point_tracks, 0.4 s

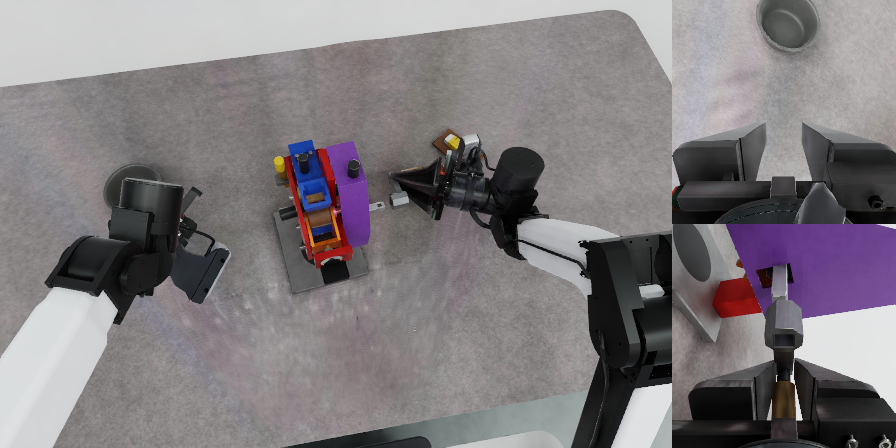R 100 -72 719, -96 -20 18, -4 -54 -84, 15. L -252 17 634, -27 -12 96, 58 -81 6, 29. Camera 748, 0 -39 -92
0: (471.5, 193.8, 0.697)
1: (396.2, 186.4, 0.734)
2: (397.8, 173.0, 0.705)
10: (150.4, 249.9, 0.519)
11: (172.0, 221.9, 0.636)
12: (151.5, 249.4, 0.633)

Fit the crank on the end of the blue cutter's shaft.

0: (467.7, 194.6, 0.698)
1: (392.9, 184.9, 0.728)
2: (393.6, 177.4, 0.711)
10: (146.5, 237.2, 0.560)
11: (166.0, 214.0, 0.676)
12: (146.9, 239.9, 0.672)
